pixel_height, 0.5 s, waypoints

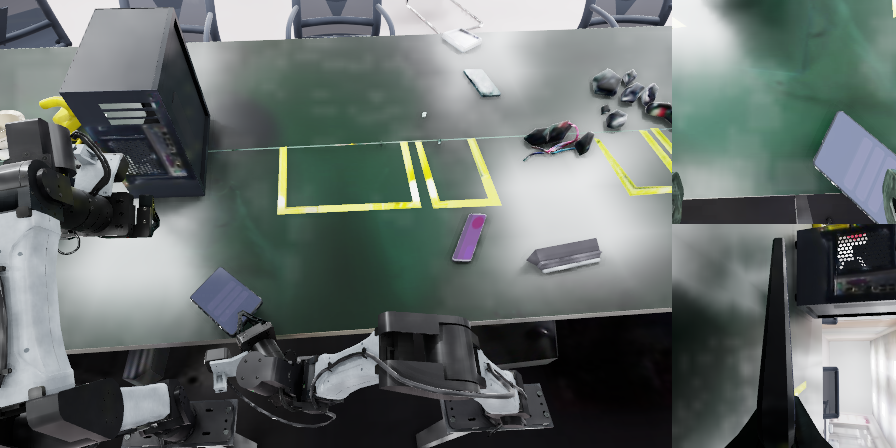R -187 752 278, -56 25 79, -5 -96 27, 9. L -358 531 366, -3 89 46, 100 1 5, 98. Camera 837, 0 83 56, 100 0 0

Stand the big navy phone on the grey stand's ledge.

R300249115485560519491 L124222306500500500501
